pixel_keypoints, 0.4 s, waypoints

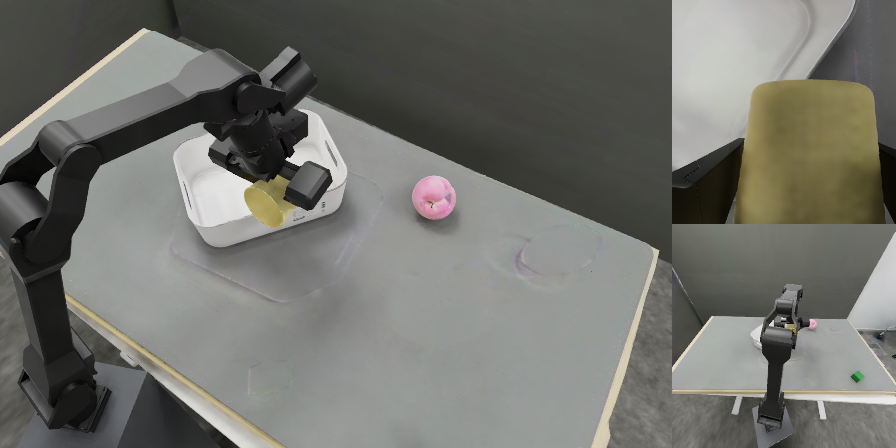R -85 -50 791, 17 46 87, 82 42 -38, 64. Camera 775, 0 -56 -83

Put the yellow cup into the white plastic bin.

R399315568411383547435385577
